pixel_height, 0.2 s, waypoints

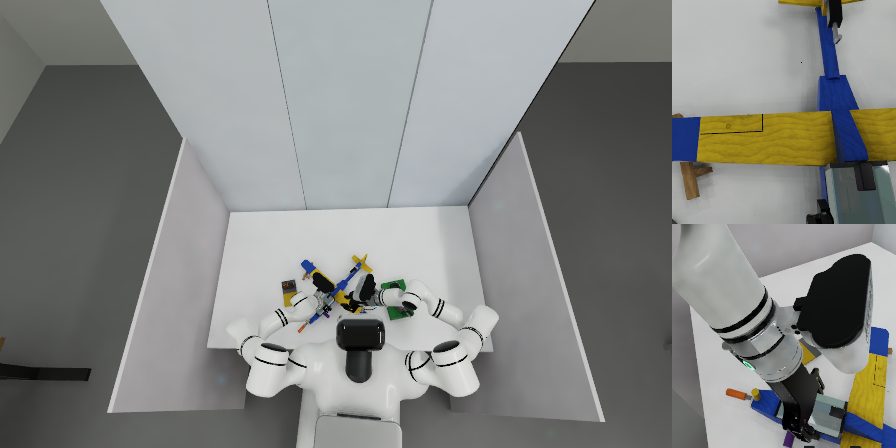R 13 1327 354, -62 77 15, 38 13 92, 28. L -77 1469 383, 18 96 24, 74 3 -67, 44. Camera 1522, -2 89 46, 100 2 0

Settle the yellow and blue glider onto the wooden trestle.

R346301195500500500501 L323304052496498496456
